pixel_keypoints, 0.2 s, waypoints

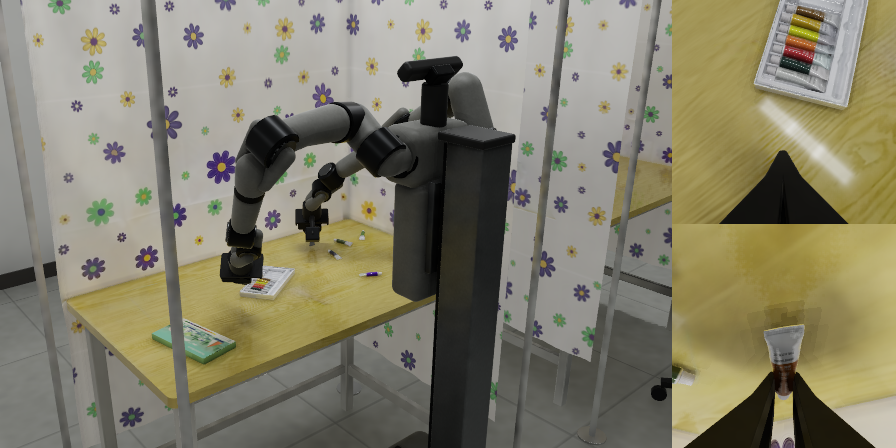R -76 41 2195, -2 75 66, -100 1 -5, 11. L -229 144 1761, 0 50 87, 100 0 0, 0. Camera 823, 0 -94 -34

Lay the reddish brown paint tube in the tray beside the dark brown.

R473470483474514483468515482 L405552500414585499406584500
